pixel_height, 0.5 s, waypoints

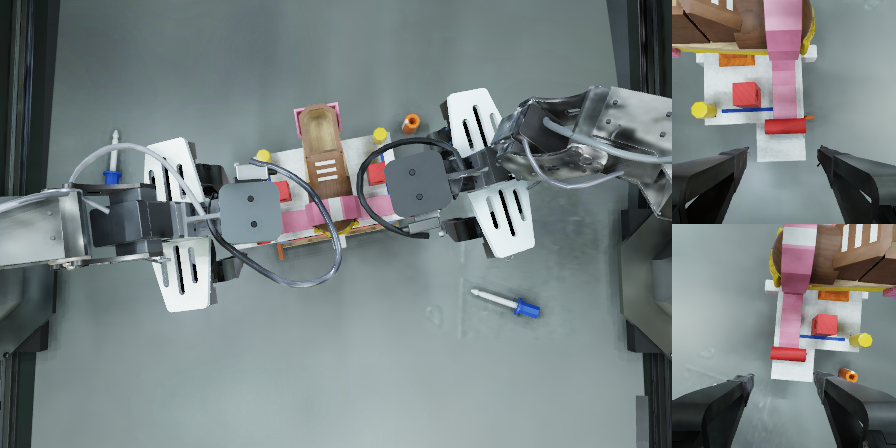R 108 565 71, -34 93 -10, -26 0 96, 53. L -115 567 36, 36 93 7, 15 2 -99, 53. Camera 714, -1 100 7, 100 1 0

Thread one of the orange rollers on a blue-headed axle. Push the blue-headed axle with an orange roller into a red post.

R479233135521418492481 L227300147528572515477
